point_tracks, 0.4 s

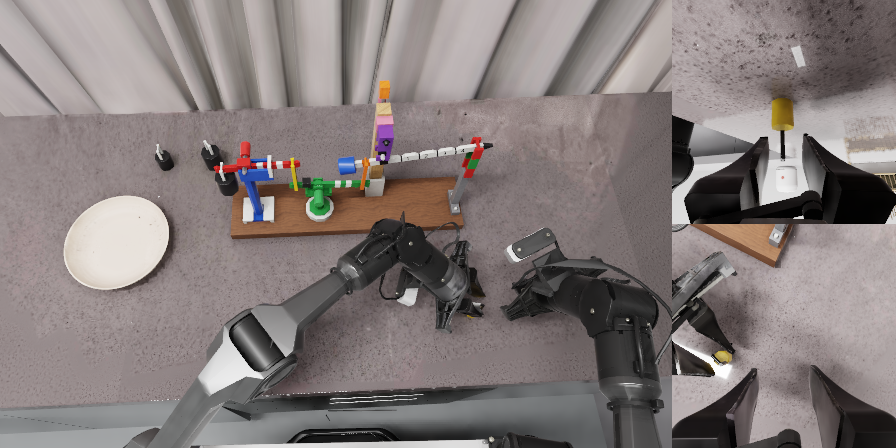R 315 91 767, -4 -2 100, 88 -48 2, 42. L 246 137 826, 69 51 51, 33 -85 41, 28. Camera 852, 0 -45 -89
0: (571.0, 293.2, 0.647)
1: (514.8, 289.9, 0.766)
2: (548.3, 271.5, 0.768)
10: (437.7, 270.6, 0.764)
11: (480.7, 290.1, 0.836)
12: (474.9, 315.6, 0.816)

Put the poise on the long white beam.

0: (571.1, 293.3, 0.647)
1: (514.8, 290.0, 0.766)
2: (548.6, 271.4, 0.767)
10: (441.8, 272.8, 0.768)
11: (482.5, 293.5, 0.841)
12: (476.7, 318.6, 0.820)
